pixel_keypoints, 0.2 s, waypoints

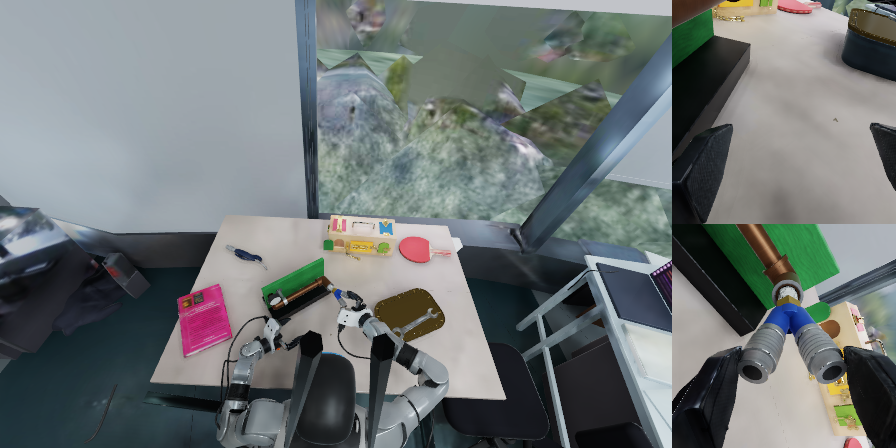R 34 270 950, -53 -35 77, 35 -92 -18, 58. L -144 368 956, 76 -27 59, 64 43 -63, 83. Camera 1034, 4 -69 -72

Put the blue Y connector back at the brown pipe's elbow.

R530647499505628495512603498 L429682500
